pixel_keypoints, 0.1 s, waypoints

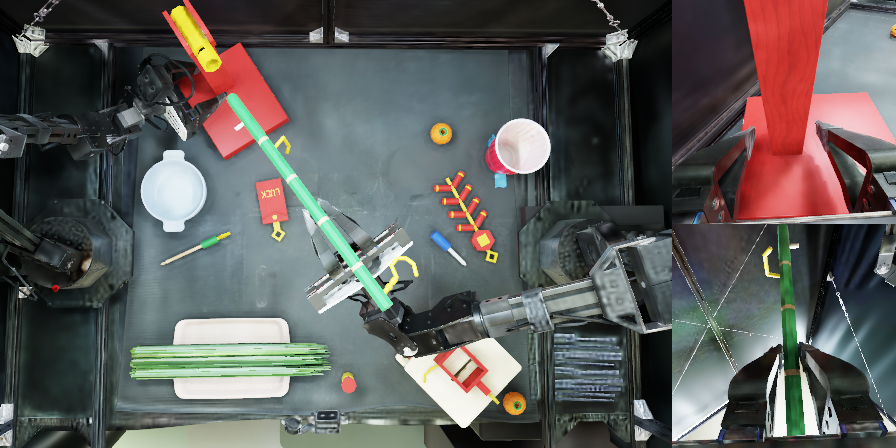R -24 -15 625, -57 -78 -27, -80 60 -2, 13. L -234 -269 960, 78 -49 39, 55 83 -4, 58. Camera 1005, 2 -6 -100

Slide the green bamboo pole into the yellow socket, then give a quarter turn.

R534590500488475499474489500 L324323504391309504370263503
